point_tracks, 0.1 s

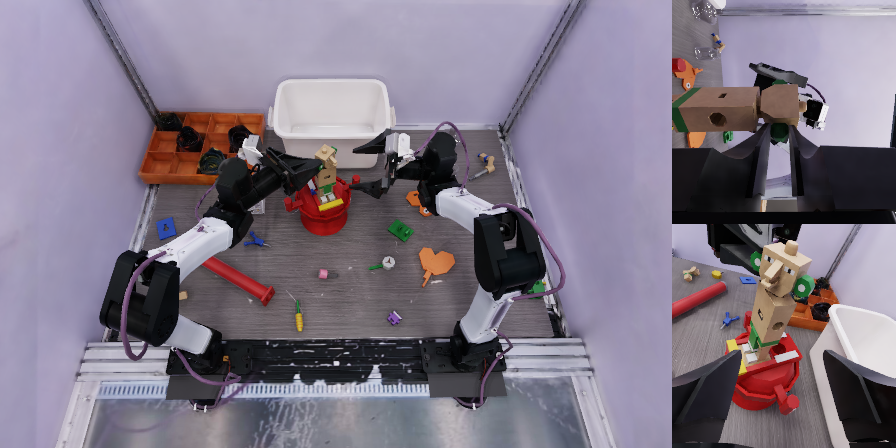R 49 -134 909, -100 -9 1, 9 -98 19, 86. L -49 -133 856, 75 -58 32, 0 -49 -87, 18. Camera 968, 0 -49 -87
0: (406.2, 172.7, 0.908)
1: (354.5, 189.2, 0.899)
2: (358.1, 147.4, 0.919)
10: (271.8, 194.5, 0.818)
11: (313.9, 159.7, 0.840)
12: (314.9, 170.2, 0.873)

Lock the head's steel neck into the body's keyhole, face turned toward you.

10: (265.5, 185.4, 0.829)
11: (313.6, 160.8, 0.849)
12: (314.1, 167.0, 0.869)
